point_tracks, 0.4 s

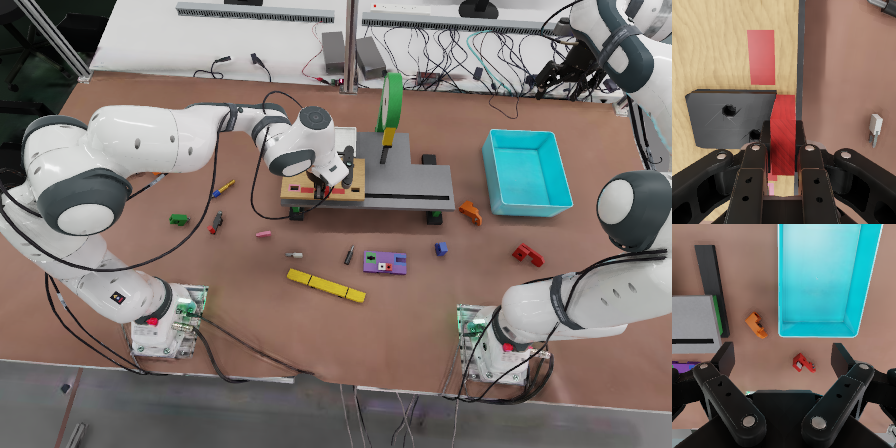R 589 -335 904, -1 48 88, 100 4 -1, 88. L -48 -103 1054, -1 37 93, -4 93 -37, 17. Camera 1113, 1 -41 -91
0: (583.8, 58.9, 0.799)
1: (534.6, 98.9, 0.905)
2: (574.9, 100.2, 0.904)
10: (319.3, 171.4, 0.942)
11: (320.3, 196.5, 1.047)
12: (321.0, 185.9, 1.061)

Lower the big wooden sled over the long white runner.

0: (583.8, 58.9, 0.799)
1: (534.6, 98.9, 0.905)
2: (574.9, 100.2, 0.903)
10: (319.4, 172.5, 0.948)
11: (320.5, 195.0, 1.055)
12: (320.8, 189.3, 1.063)
